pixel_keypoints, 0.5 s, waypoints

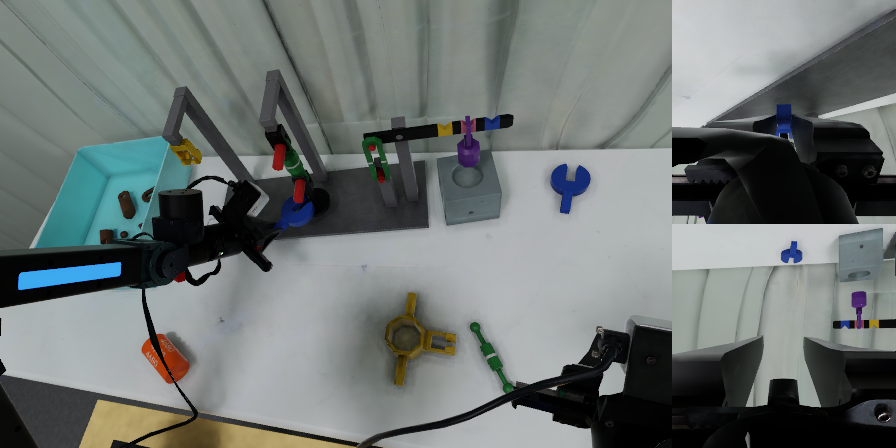R 259 114 403, 37 -55 75, -92 -13 36, 33. L -111 10 796, 69 -16 71, -65 -57 50, 14. Camera 705, -26 -49 -84

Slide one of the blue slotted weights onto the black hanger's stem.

R801868500819697498746675502 L394512509446491505452500514
